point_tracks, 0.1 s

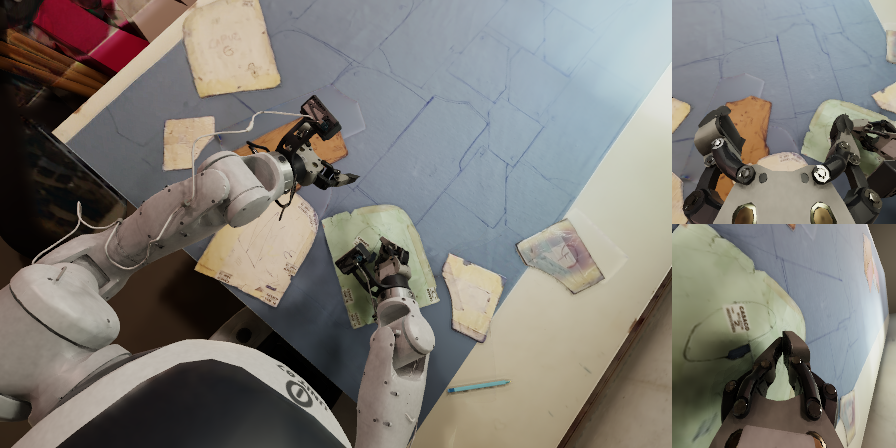R 117 40 867, -3 -72 69, 64 -55 -54, 0. L -2 -140 752, 64 -36 68, 63 75 -20, 120. Camera 882, 0 -23 -97
0: (394.8, 285.4, 0.784)
1: (384.3, 243.8, 0.872)
2: (390.6, 239.2, 0.861)
10: (291.6, 168.7, 0.671)
11: (358.0, 178.7, 0.738)
12: (313.3, 128.3, 0.767)

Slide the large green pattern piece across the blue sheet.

0: (394.8, 285.6, 0.791)
1: (384.6, 244.2, 0.879)
2: (390.8, 239.7, 0.868)
